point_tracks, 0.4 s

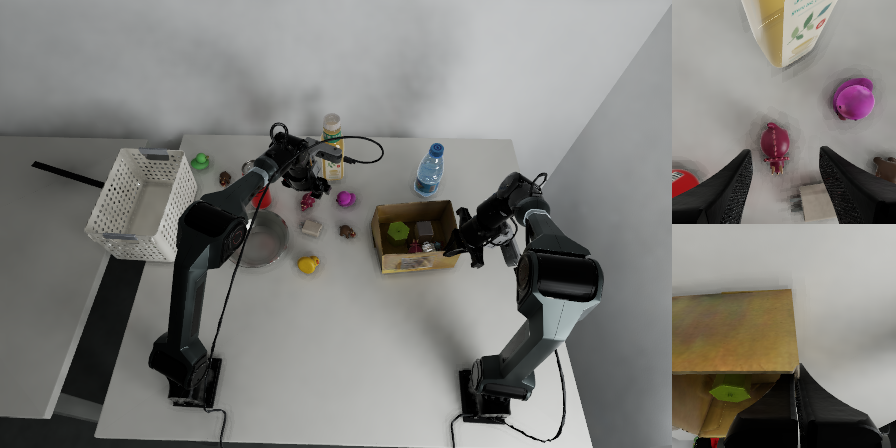R 263 63 952, -42 52 74, 7 84 -54, 3. L -71 -87 1067, 14 28 95, 90 37 -24, 59. Camera 939, -1 -52 -85
0: (485.5, 224.4, 0.862)
1: (448.5, 246.9, 0.958)
2: (450.7, 255.7, 0.945)
10: (298.1, 172.0, 0.953)
11: (322.1, 195.9, 1.058)
12: (295.3, 185.3, 1.077)

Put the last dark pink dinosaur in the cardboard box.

0: (485.5, 224.4, 0.862)
1: (448.7, 247.5, 0.957)
2: (450.6, 255.1, 0.946)
10: (299.1, 177.5, 0.993)
11: (322.2, 199.1, 1.098)
12: (296.3, 189.0, 1.116)
